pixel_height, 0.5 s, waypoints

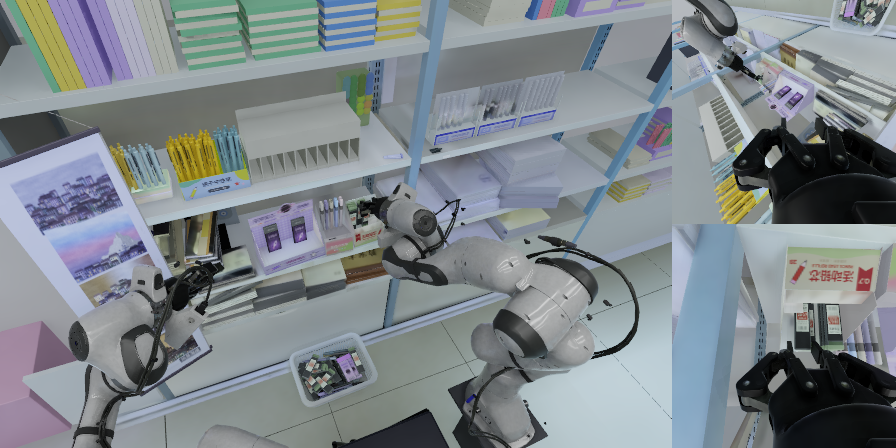R 106 896 1004, -35 50 79, -92 0 -40, 40. L -308 802 631, 44 43 79, -62 78 -8, 56. Camera 1011, 0 70 71, 100 0 0

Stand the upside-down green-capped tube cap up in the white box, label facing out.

R369200127500500500460 L215274210500499499501
